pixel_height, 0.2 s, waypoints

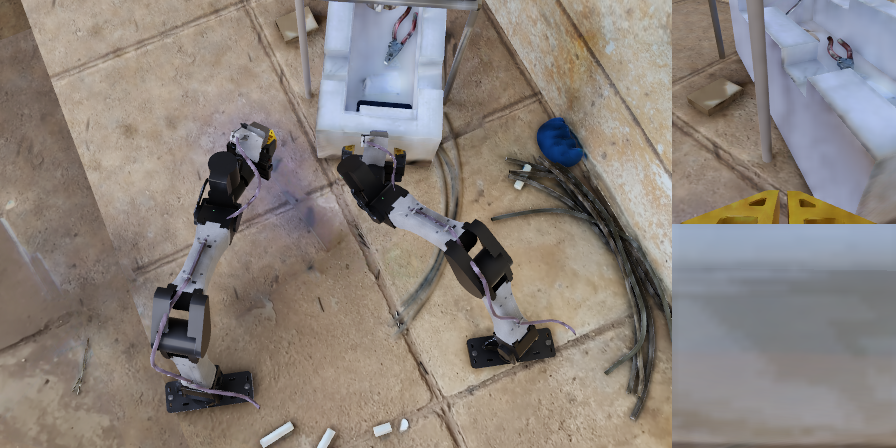R 84 1401 573, 9 52 85, 100 -3 -9, 94. L -156 1265 557, 45 24 86, 89 -1 -46, 2. Camera 1511, -1 96 27, 100 1 0

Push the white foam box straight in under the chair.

R373150114500499501499 L268134246500500500501
